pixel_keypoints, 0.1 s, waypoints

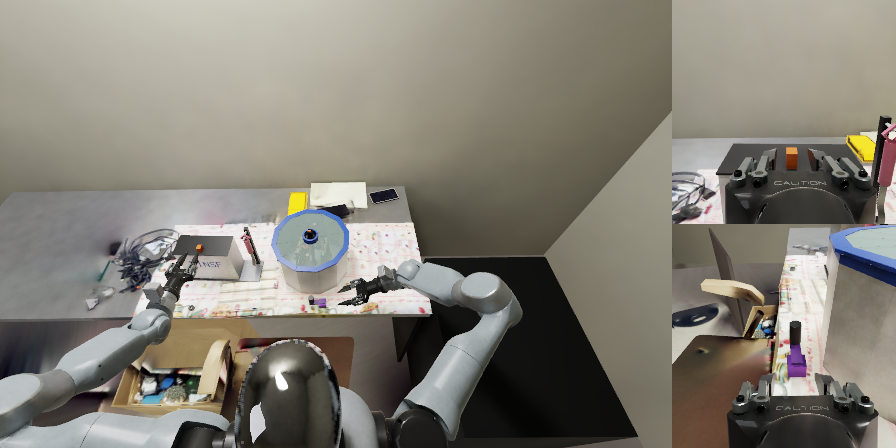R 15 283 1191, -84 37 40, -3 -77 64, 49. L -519 110 1118, 5 -63 78, 100 2 -4, 39. Camera 1164, -2 -64 -77

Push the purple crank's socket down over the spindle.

R531596508505619511505599504 L342583500366546500347545500
